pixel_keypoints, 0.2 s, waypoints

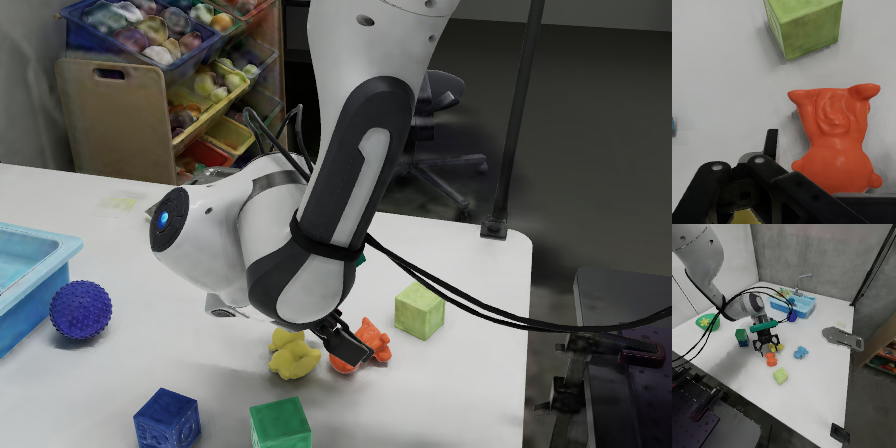R 21 148 925, 55 44 71, 50 51 -70, 80. Camera 644, 0 -86 -50

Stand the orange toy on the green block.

R472624509502640510541713508
